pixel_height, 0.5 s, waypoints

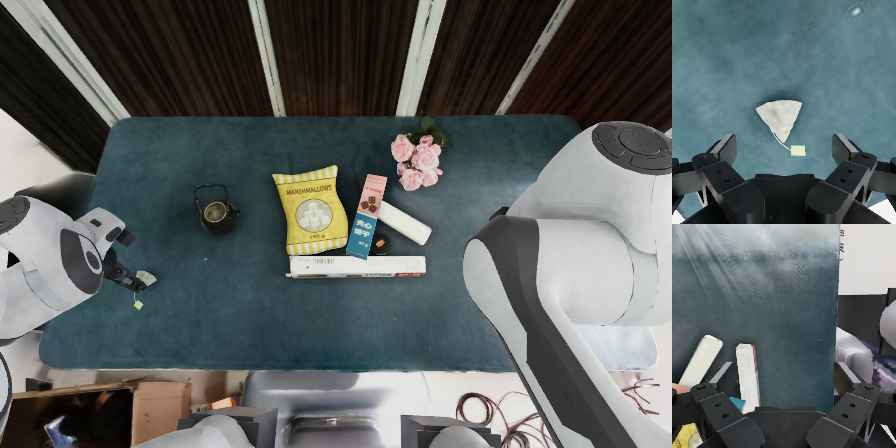R 253 584 177, 1 100 -3, -4 -3 -100, 85. L -481 791 228, 0 100 1, 85 1 -52, 85. Camera 872, -1 91 41, 100 1 0

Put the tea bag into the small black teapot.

L130276063499493500500
